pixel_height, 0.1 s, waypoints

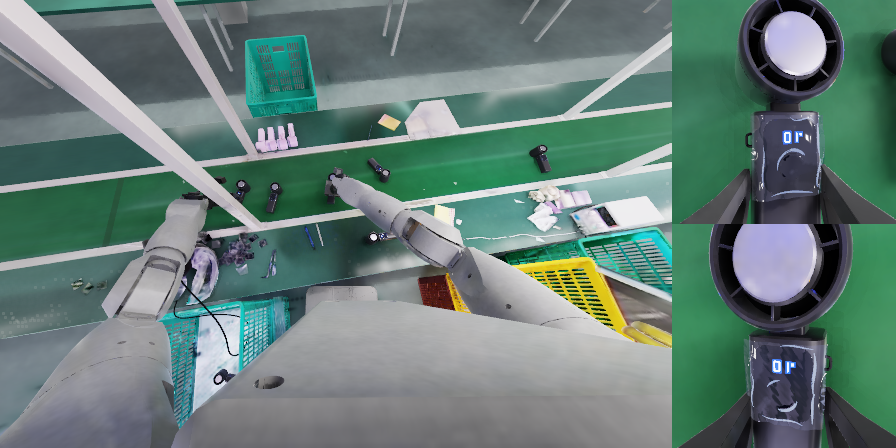R -10 879 487, -21 92 33, 97 24 -6, 40. L -488 856 433, 34 80 49, 94 -25 -24, 40. Base. Camera 918, 1 94 33, 100 -1 0

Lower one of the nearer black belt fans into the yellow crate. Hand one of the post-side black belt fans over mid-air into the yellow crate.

R332189057500502501460 L228198091502500499460 B499500500
